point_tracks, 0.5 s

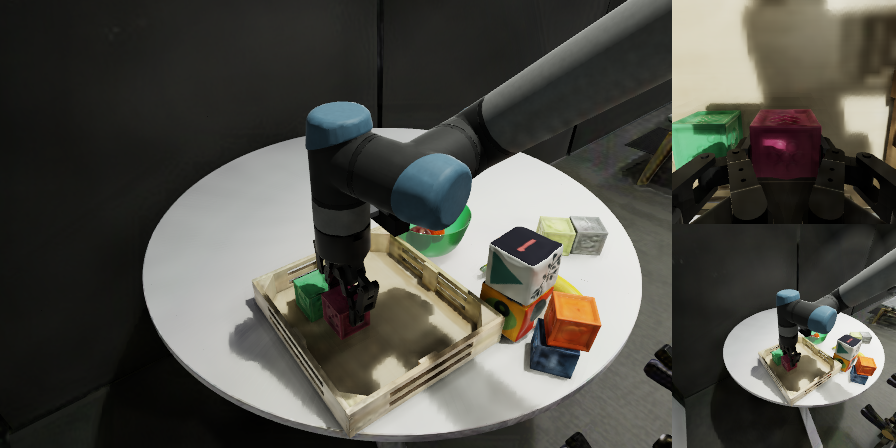R 15 121 666, 4 82 57, 53 47 -71, 48. Camera 555, -5 -82 -57
0: (343.0, 240.7, 0.597)
1: (334.0, 291.0, 0.690)
2: (358.5, 318.0, 0.642)

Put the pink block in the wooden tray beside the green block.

0: (339.6, 247.0, 0.596)
1: (337.5, 304.6, 0.675)
2: (348.1, 316.1, 0.654)
